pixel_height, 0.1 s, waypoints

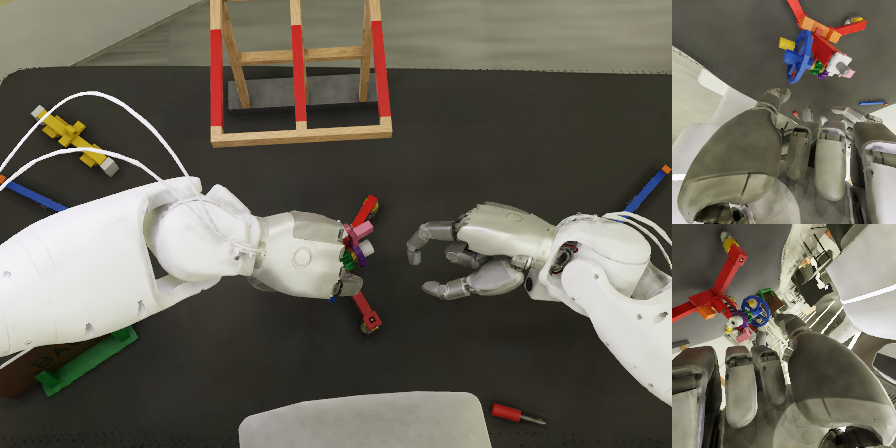R 111 840 219, -76 57 -31, 41 5 -91, 26, tips -49 -73 197, -45 -105 196, -28 -73 100, -8 -77 94, 10 -85 84. L -15 806 205, 19 96 22, 98 -21 6, 33, tips -51 72 195, -49 113 193, -28 77 99, -7 79 94, 11 85 83. Camera 1015, 0 95 32, 100 0 0

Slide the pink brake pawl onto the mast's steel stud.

R411283169529485484503t500499500i500501500m500500500 L315270214501500499503t500501500i500499500m500500500r500500500
